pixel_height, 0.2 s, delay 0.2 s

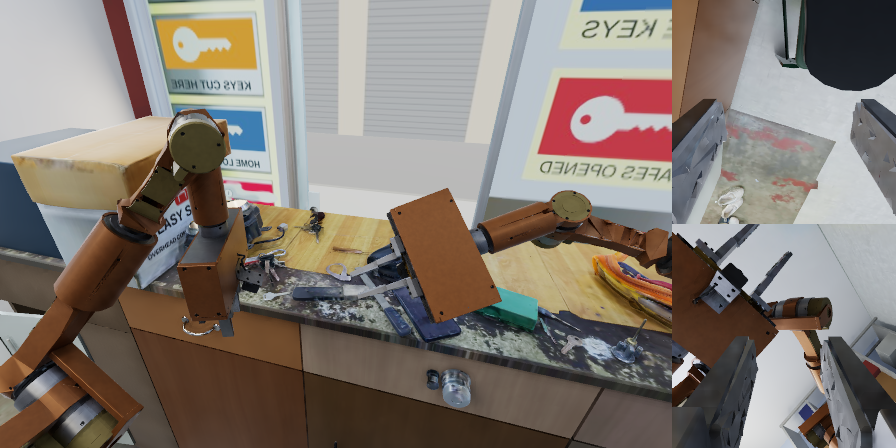R 38 273 346, -93 35 -10, 32 67 -67, 21. L -162 358 371, 0 100 0, 7 0 -100, 42. Base. Camera 460, 0 47 88, 100 0 0

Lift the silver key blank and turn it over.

R364283187500500500499 L231316102500500500499 B514486508
